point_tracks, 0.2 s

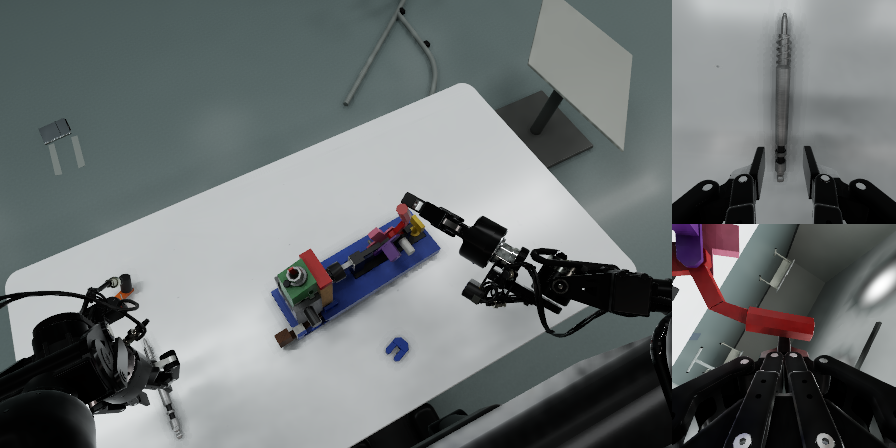R 127 -40 772, -80 -50 32, -34 -5 -94, 0. L -298 278 739, 4 51 86, 86 -46 23, 37. Camera 847, 0 -45 -89
0: (472.5, 236.2, 0.734)
1: (410.9, 201.2, 0.782)
2: (408.7, 200.1, 0.763)
10: (123.1, 375.9, 0.637)
11: (171.8, 382.9, 0.746)
12: (139.2, 401.6, 0.733)

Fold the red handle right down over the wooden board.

0: (468.9, 237.9, 0.732)
1: (407.0, 203.1, 0.779)
2: (404.5, 202.5, 0.760)
10: (123.0, 376.0, 0.637)
11: (171.5, 383.1, 0.746)
12: (139.3, 401.6, 0.733)
